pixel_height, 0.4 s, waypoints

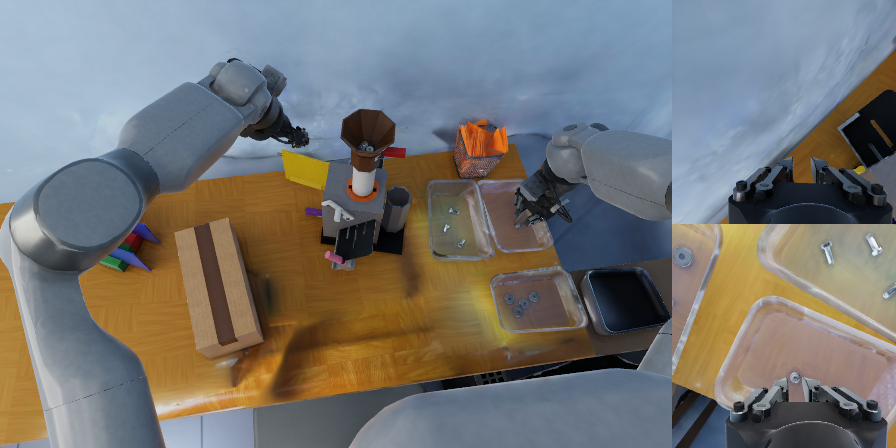R 437 958 479, 6 100 4, -55 0 84, 19. L -72 802 600, 30 87 38, 79 0 -61, 22. Camera 990, 0 90 44, 100 0 0

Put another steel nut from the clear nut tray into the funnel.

R518225013500500500499 L303140187500500500501
